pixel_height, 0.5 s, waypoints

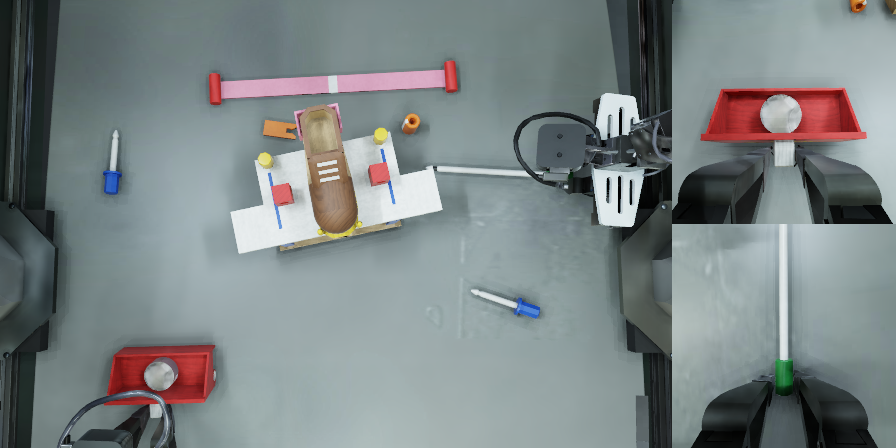R 302 697 115, -23 97 1, 7 1 100, 15. L -224 663 -189, -1 80 61, 100 0 2, 16. Camera 714, -1 100 7, 100 1 0

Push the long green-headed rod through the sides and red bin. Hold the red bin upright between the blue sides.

R566176037496492500485 L159417088500499500484
